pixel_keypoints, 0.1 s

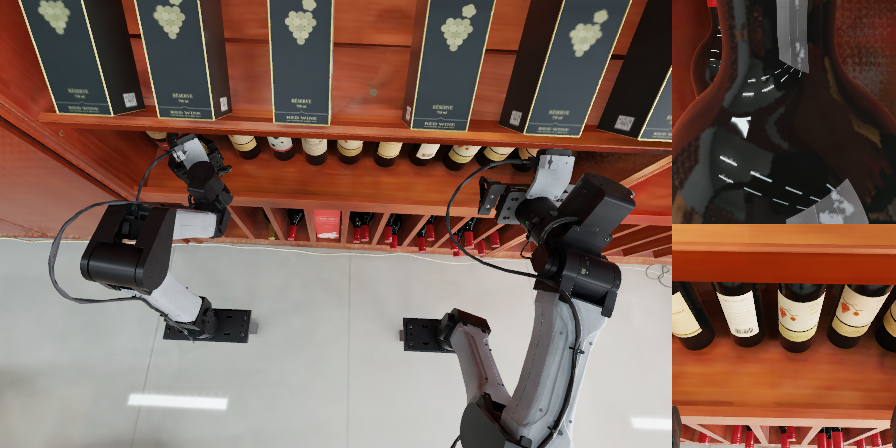R 331 -78 597, 0 -61 79, 100 2 2, 98. L -373 -199 785, -56 -77 30, 83 -52 21, 70. Camera 837, 1 -33 -94

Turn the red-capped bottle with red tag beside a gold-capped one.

R705495500642438500703440500 L366429486365363481337378491
